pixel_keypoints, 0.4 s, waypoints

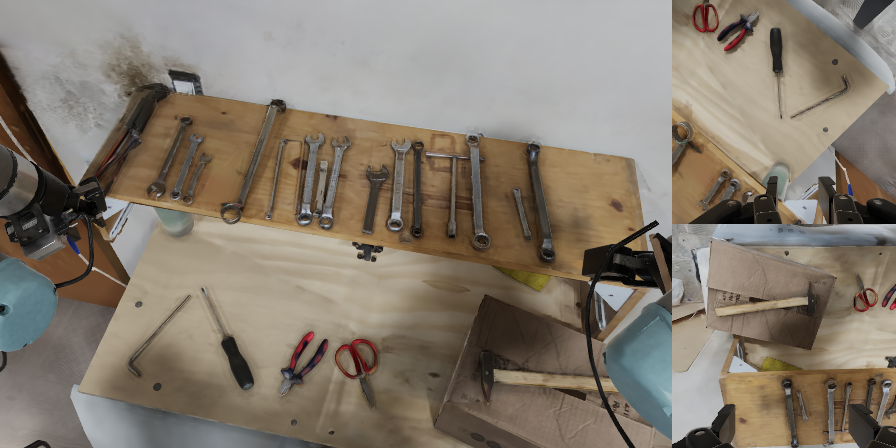R 333 62 615, 8 18 98, -98 -18 11, 87. L -372 2 826, 9 27 96, -87 49 -6, 37. Camera 1085, 0 -60 -80

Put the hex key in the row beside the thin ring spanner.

L247520649272586613287536634
